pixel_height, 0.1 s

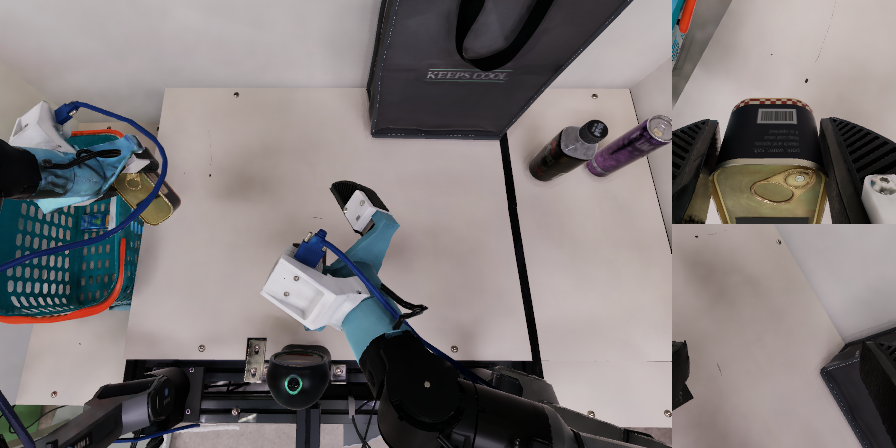R -21 430 119, -36 55 75, 51 -56 65, 94. L -331 518 225, 7 92 39, 85 -26 47, 53. Camera 838, 0 96 27, 100 0 0

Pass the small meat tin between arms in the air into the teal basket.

R320225408500500500501 L110178314498508512459
